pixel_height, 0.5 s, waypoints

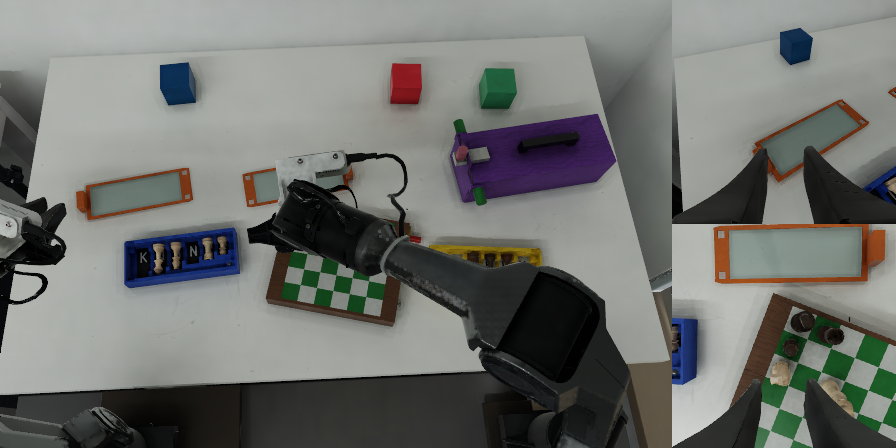R -52 756 286, -8 96 28, 99 3 16, 28. L -414 737 314, 30 49 82, 94 0 -35, 23. Camera 853, 0 93 37, 100 0 0

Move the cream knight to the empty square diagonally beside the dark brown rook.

R300237070497499495501 L048210116500500500501
